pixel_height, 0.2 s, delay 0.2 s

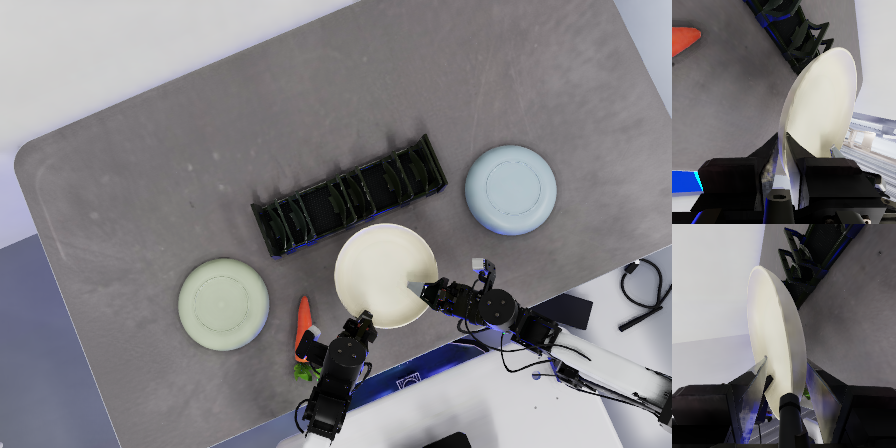R 137 1233 4, -85 43 31, 40 90 -15, 38. L 39 1238 -52, 29 73 62, 34 -69 64, 7. Camera 1393, -1 99 10, 100 1 0

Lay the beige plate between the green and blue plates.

R440295174499501498507 L365316157501499499493
